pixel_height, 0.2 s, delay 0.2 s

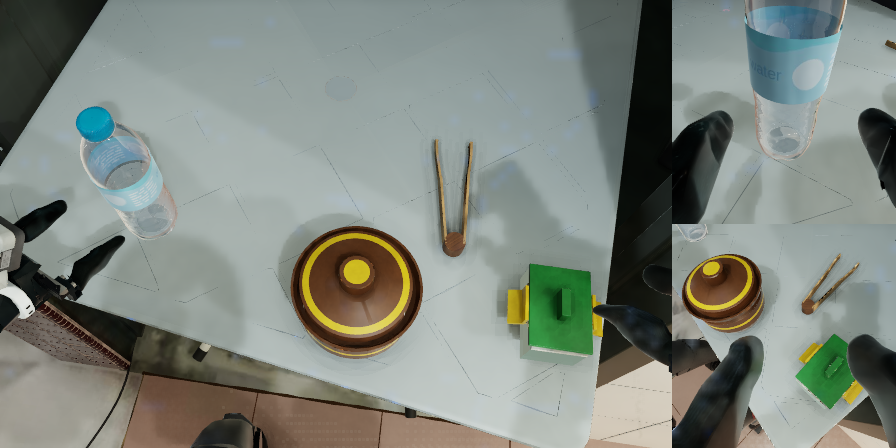R 231 437 149, -47 60 64, 84 8 54, 44. L -268 570 273, 52 26 81, 85 -3 -53, 70. Camera 681, 0 90 44, 100 0 0

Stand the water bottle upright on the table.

R638298243500500500501 L079228111500499500501
